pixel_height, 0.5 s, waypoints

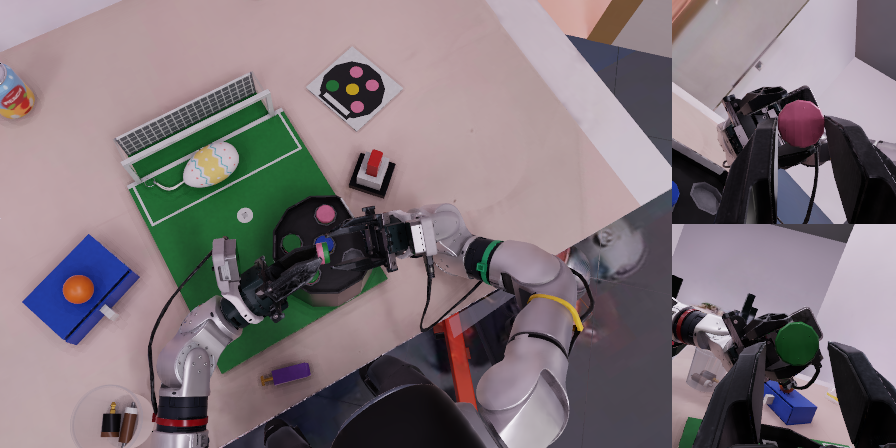R 1 726 209, -83 -44 -35, -17 -39 90, 36. L -29 722 199, 81 -34 48, 14 -68 -72, 26. Camera 915, 0 95 32, 100 0 0

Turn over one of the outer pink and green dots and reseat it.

R333251191499500500496 L313257192500500500474
